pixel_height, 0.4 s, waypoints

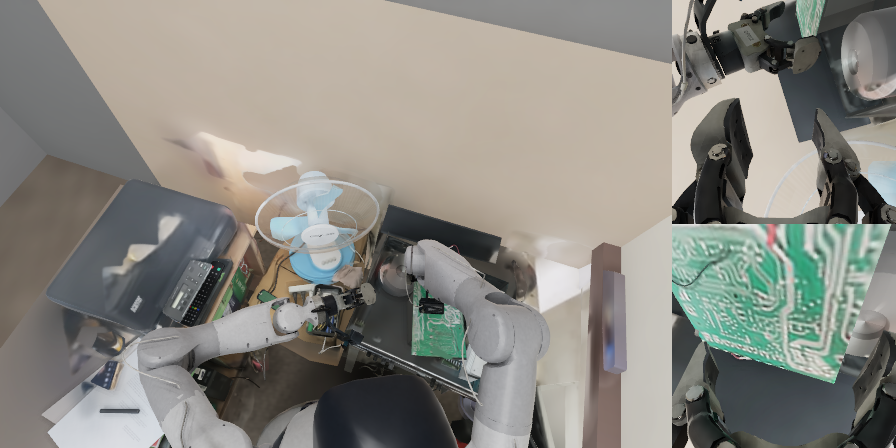R 303 1146 437, 24 96 17, -97 22 12, 109. L 115 1081 361, 93 17 33, -23 96 15, 49. Camera 1293, 1 88 48, 100 -2 0

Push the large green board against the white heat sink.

R429278137500500500501 L370294212500500500501
